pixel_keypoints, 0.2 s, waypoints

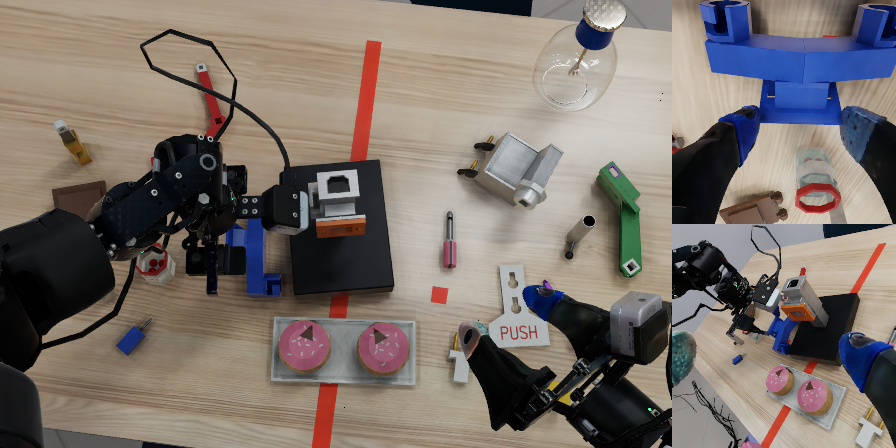R 139 73 664, -64 -62 44, 70 -24 68, 90. L -122 19 891, 5 32 95, 2 95 -32, 51. Camera 895, 0 -32 -95

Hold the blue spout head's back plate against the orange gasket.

R774781501623660498696599503 L372472500393561502394490497
